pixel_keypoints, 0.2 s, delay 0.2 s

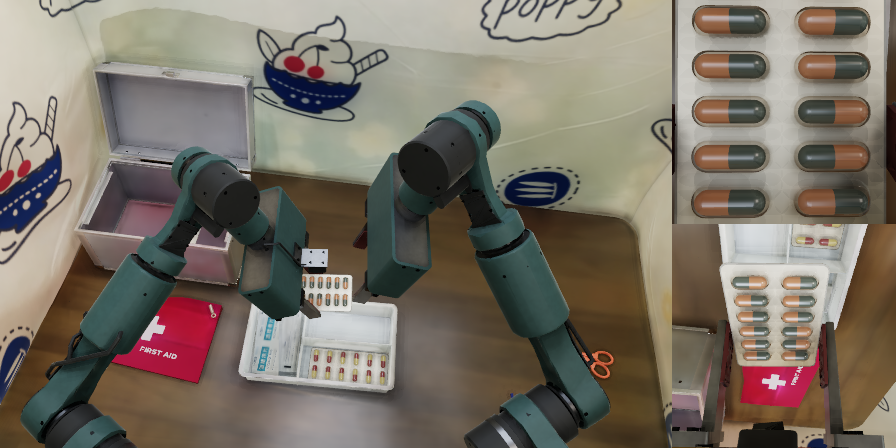R 34 57 793, -34 53 78, -3 82 -57, 73. L -33 94 858, 42 54 73, -3 81 -58, 58. Camera 924, 0 -58 -82

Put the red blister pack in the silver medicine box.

R570487492530515495530612491 L433531503473629506475563502
